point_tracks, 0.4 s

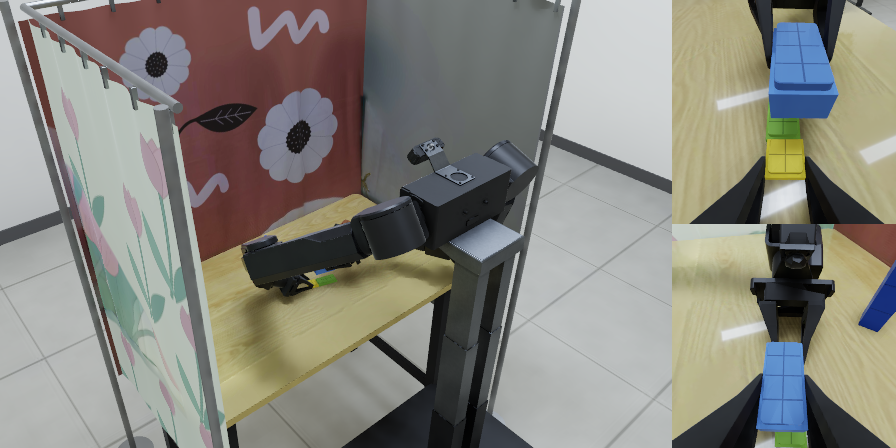R -28 124 1935, -81 58 -5, -41 -52 75, 31. L -88 184 1952, 80 20 56, 40 51 -76, 30. Camera 1269, 0 -83 -56
0: (358.4, 241.7, 1.940)
1: (330.1, 269.0, 1.916)
2: (323.5, 259.7, 1.954)
10: (274.5, 277.0, 1.884)
11: (310.6, 287.8, 1.933)
12: (304.7, 278.4, 1.971)

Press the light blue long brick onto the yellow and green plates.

0: (358.6, 242.7, 1.941)
1: (328.2, 267.1, 1.929)
2: (325.7, 263.5, 1.944)
10: (274.5, 277.0, 1.885)
11: (311.7, 289.5, 1.926)
12: (303.6, 276.8, 1.978)
